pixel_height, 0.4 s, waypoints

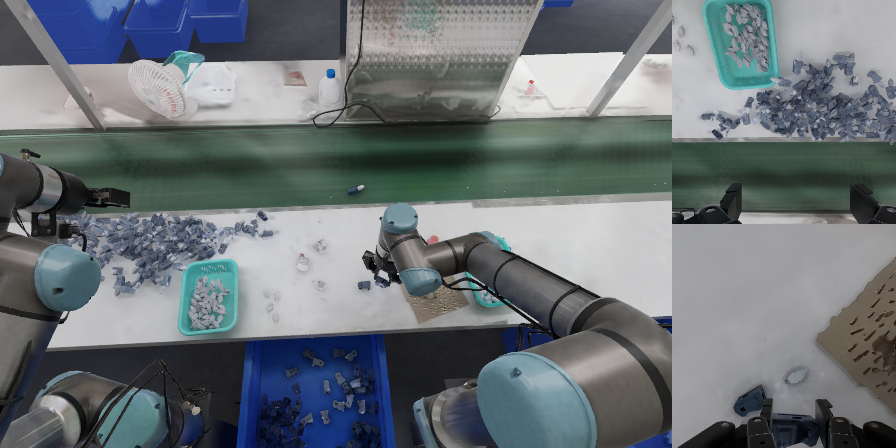R 142 968 446, 0 100 0, 88 0 -47, 38. L -467 618 450, -1 88 48, -100 1 -4, 87. Camera 1047, 1 84 55, 100 -1 0

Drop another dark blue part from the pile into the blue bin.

R351329057500471500462 L106204428500500500501
